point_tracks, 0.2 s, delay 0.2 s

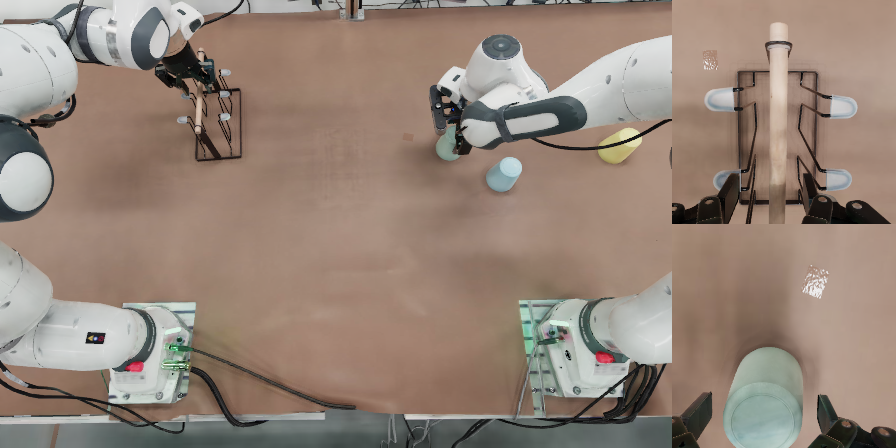R 321 -235 1097, 3 29 96, -9 -95 29, 85. L -352 -343 1034, 3 28 96, 99 -11 0, 52. Camera 1055, -3 -29 -96
0: (466.5, 113.1, 0.982)
1: (457.5, 154.8, 1.082)
2: (450.8, 120.5, 1.112)
10: (179.6, 58.7, 0.919)
11: (212.4, 88.7, 1.034)
12: (184.6, 91.8, 1.034)

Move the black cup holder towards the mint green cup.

0: (466.4, 113.1, 0.982)
1: (457.4, 154.8, 1.082)
2: (450.8, 120.5, 1.112)
10: (179.4, 58.0, 0.919)
11: (212.2, 88.4, 1.034)
12: (184.4, 91.4, 1.034)
